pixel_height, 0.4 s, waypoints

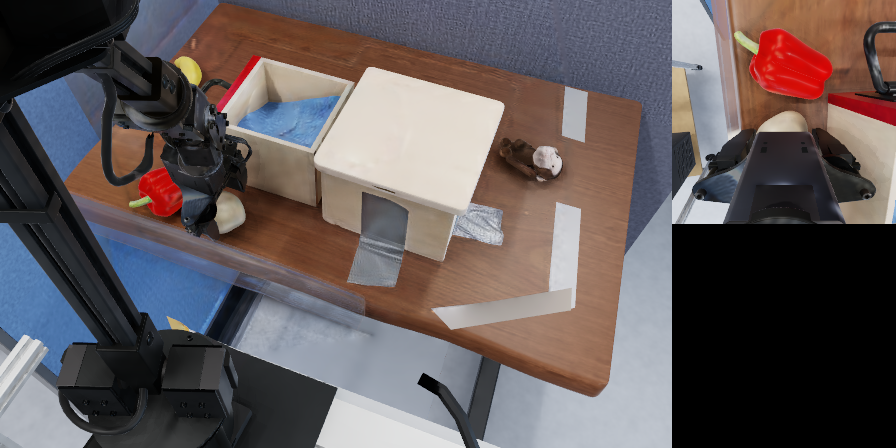R -120 488 375, -1 98 21, 38 -19 90, 55. Camera 520, 0 81 58, 100 0 0

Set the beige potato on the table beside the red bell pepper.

R216161113493504501501
